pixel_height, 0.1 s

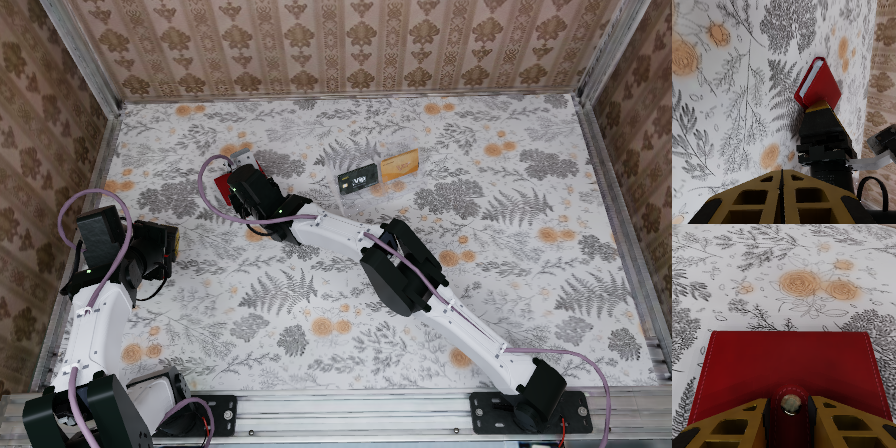R -227 916 634, -43 51 74, 86 0 50, 21. L -331 825 457, 19 67 72, 16 -74 65, 0. Camera 947, -3 86 50, 100 3 0

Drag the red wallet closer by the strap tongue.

R247187029499498500494 L173237122500500500501
